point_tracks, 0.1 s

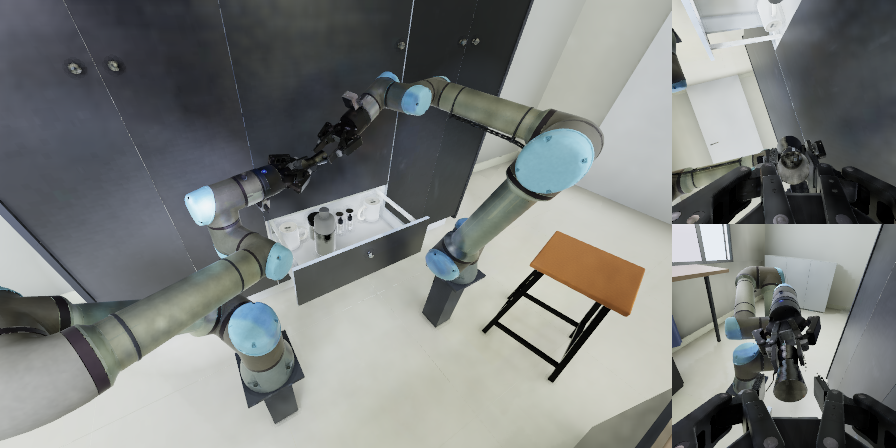R -35 -201 772, -65 74 -17, -71 -50 50, 57. L -78 -167 745, 69 -44 57, -68 -67 30, 33. Camera 821, 0 -78 -63
0: (350.3, 126.2, 0.793)
1: (333.2, 159.5, 0.753)
2: (314.9, 149.5, 0.791)
10: (272.6, 178.9, 0.676)
11: (301.9, 158.4, 0.753)
12: (314.3, 169.9, 0.737)

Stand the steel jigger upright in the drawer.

0: (349.7, 127.5, 0.794)
1: (332.7, 160.7, 0.753)
2: (314.3, 150.8, 0.792)
10: (272.6, 178.9, 0.676)
11: (305.8, 161.9, 0.748)
12: (310.4, 166.2, 0.742)
